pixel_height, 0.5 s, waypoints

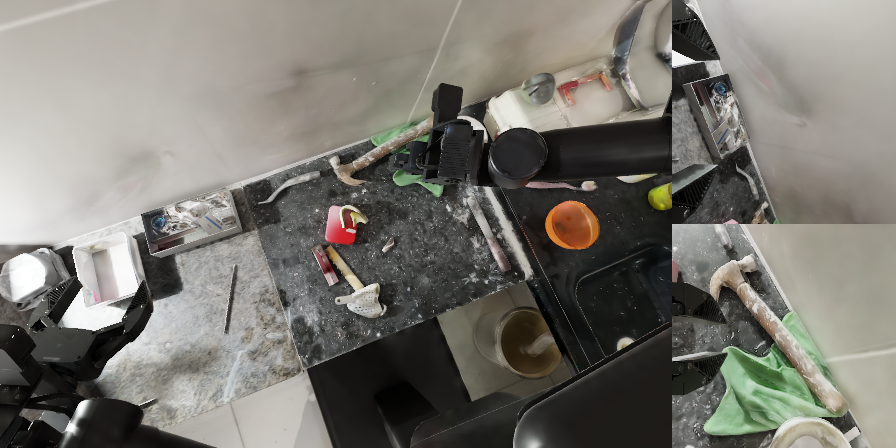R 169 790 317, -16 95 26, 98 19 -11, 30. L -342 611 52, 5 57 82, 100 0 -6, 103. Camera 894, 2 97 22, 100 -2 0

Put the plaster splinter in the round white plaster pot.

R392238078469538488499
